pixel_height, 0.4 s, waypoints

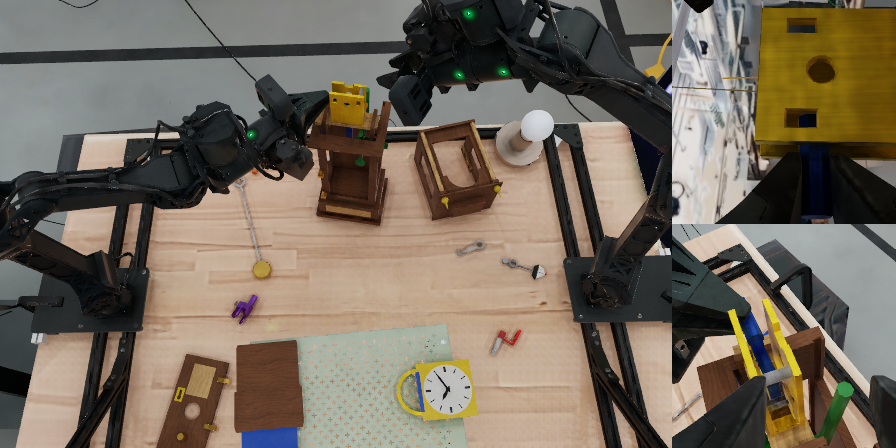R 55 593 498, -72 58 38, 51 8 86, 34. L -47 655 503, 79 -2 61, 2 100 0, 10. Camera 1009, -3 91 41, 100 4 0

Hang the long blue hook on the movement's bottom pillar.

R391073416500500500499 L322104343499501502490
